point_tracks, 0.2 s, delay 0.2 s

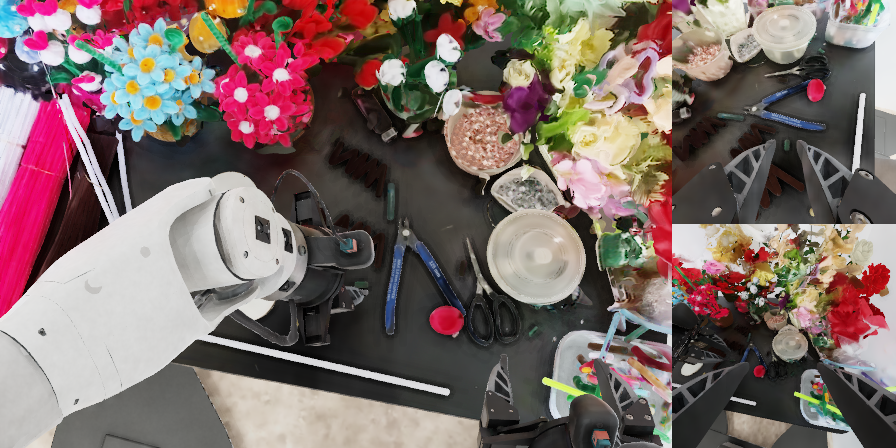R 188 131 886, 0 -62 79, 100 4 4, 82. L 19 55 1037, 50 18 85, 7 97 -25, 25. Camera 1059, 0 -26 -97
0: (574.6, 484.7, 0.791)
1: (491.3, 370.6, 0.884)
2: (606.2, 375.1, 0.887)
10: (291.9, 260.2, 0.935)
11: (356.0, 299.2, 1.031)
12: (352.6, 256.4, 1.042)

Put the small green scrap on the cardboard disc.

10: (296.3, 259.2, 0.935)
11: (359.4, 298.7, 1.031)
12: (356.5, 256.7, 1.043)
